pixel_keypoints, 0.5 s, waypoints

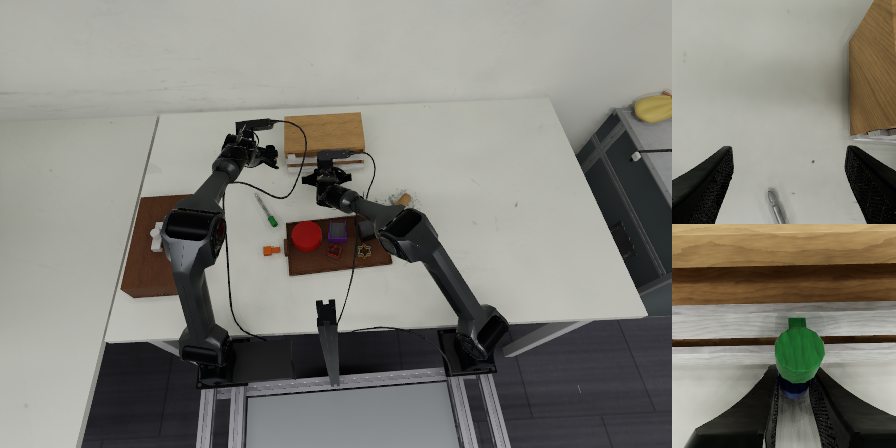R -30 -159 1155, -4 -35 94, 100 -6 2, 20. L -232 -185 1067, -6 -6 100, 99 -12 5, 78. Camera 954, -1 -49 -87

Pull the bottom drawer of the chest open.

R492447487486435490496434490 L412396500438401500401406500
